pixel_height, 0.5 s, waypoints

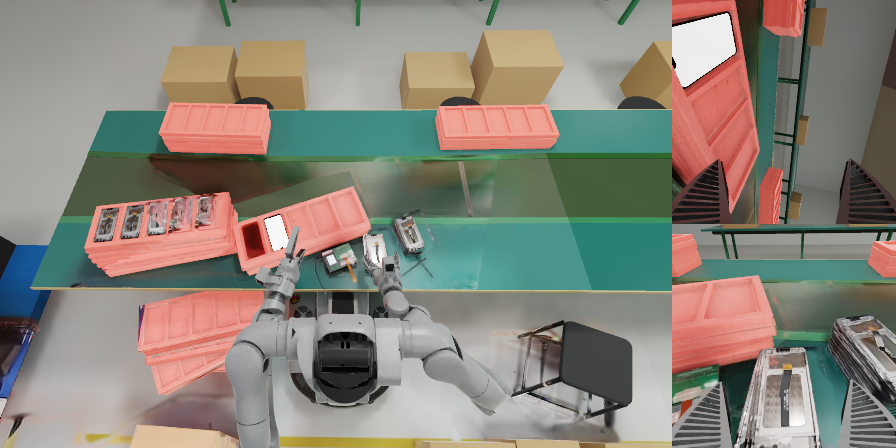R 159 1365 617, -7 54 84, 100 -1 9, 119. L -148 1214 612, 24 19 95, -8 -97 21, 119. Camera 1461, -1 87 49, 100 1 0

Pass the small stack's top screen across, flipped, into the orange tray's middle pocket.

R380256096 L327227211522532499500
